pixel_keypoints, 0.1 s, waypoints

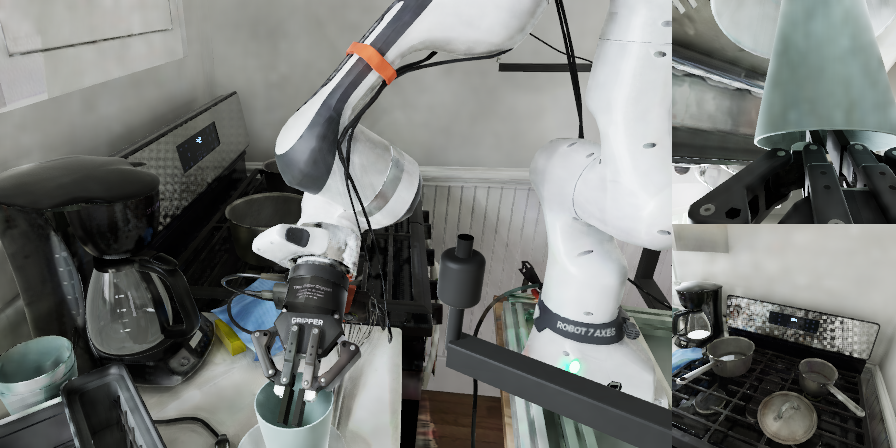R -48 208 537, -18 87 -47, 97 9 -21, 12. Camera 543, 0 -91 -42

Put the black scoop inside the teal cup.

R478626504445776502468783504
